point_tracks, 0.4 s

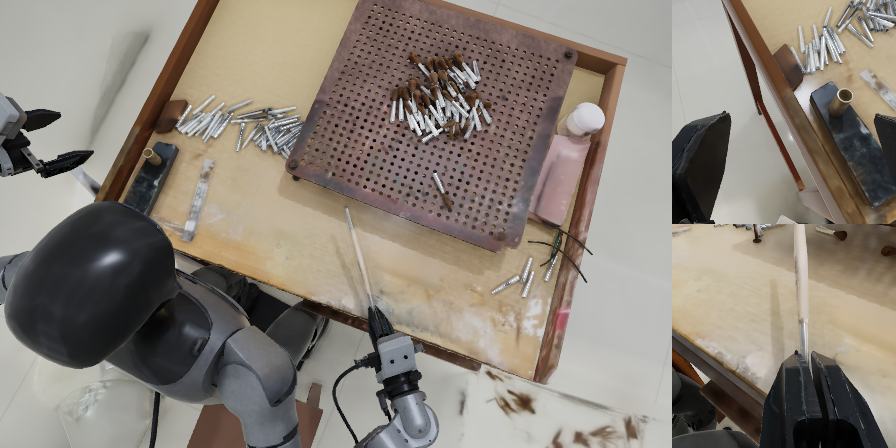R 62 144 697, -29 -81 52, 96 -27 10, 4. L -404 -135 652, 59 -42 69, 69 70 -16, 80. Camera 749, 1 -22 -97
0: (401.6, 387.6, 0.635)
1: (367.5, 315.4, 0.695)
2: (381.4, 311.1, 0.698)
10: (-22.8, 159.9, 0.569)
11: (89.1, 157.2, 0.644)
12: (50.3, 113.2, 0.660)

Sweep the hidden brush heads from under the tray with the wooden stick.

0: (398.7, 359.2, 0.623)
1: (367.7, 295.7, 0.706)
2: (379.3, 292.4, 0.708)
10: (-22.9, 159.9, 0.569)
11: (89.1, 157.2, 0.644)
12: (50.2, 113.2, 0.660)
